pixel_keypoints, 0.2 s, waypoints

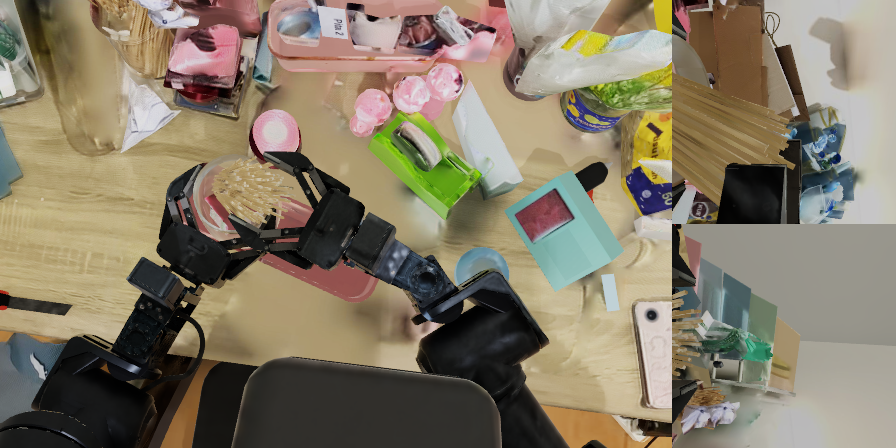R -91 -38 875, -88 -47 8, 48 -87 9, 70. L -112 -46 952, 50 -85 15, 87 49 -8, 94. Camera 1160, 0 -17 -99

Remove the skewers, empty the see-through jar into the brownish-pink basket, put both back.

R517532470404489470433412467 L353574501438470502374415499
